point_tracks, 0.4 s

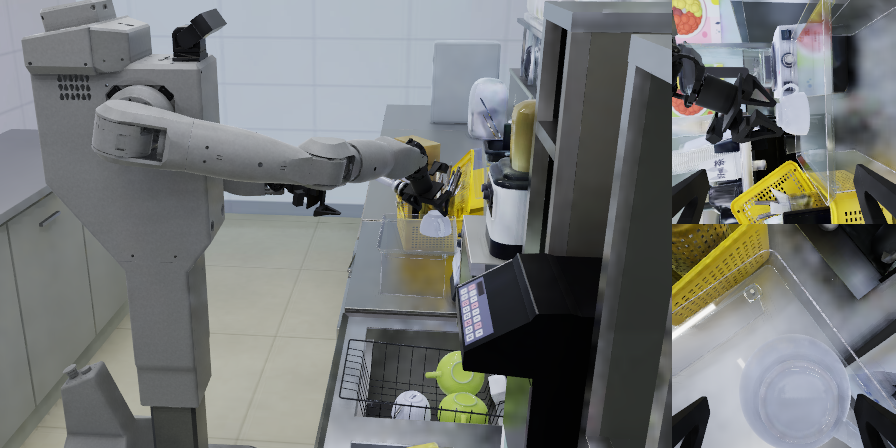R 278 -41 2159, 36 69 63, 72 23 -66, 89. L 10 -76 2201, 87 30 -40, -12 91 40, 89. Base. Head 0 55. Camera 915, 0 -94 -34
0: (420.1, 179.7, 2.083)
1: (417.2, 205.7, 2.194)
2: (447.4, 213.8, 2.123)
10: (304.7, 187.2, 2.249)
11: (336.9, 215.3, 2.222)
12: (341.6, 181.1, 2.179)
base: (0.000, 0.000, 0.000)
head: (0.000, 0.957)

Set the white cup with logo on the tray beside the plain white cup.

0: (416.3, 174.0, 2.027)
1: (412.7, 201.2, 2.138)
2: (444.6, 208.9, 2.068)
10: (304.7, 187.2, 2.249)
11: (336.9, 215.3, 2.223)
12: (341.6, 181.0, 2.179)
